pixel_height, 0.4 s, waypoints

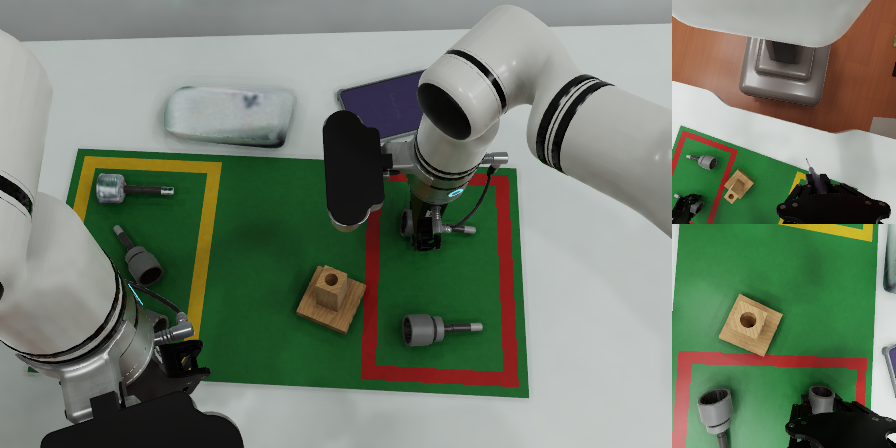R 90 739 346, 0 99 14, -4 -14 99, 31. L -127 539 115, 0 100 0, -95 0 -32, 10. Camera 763, 0 91 42, 100 0 0

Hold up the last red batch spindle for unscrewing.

R417224024500500500469 L157399224500500500490
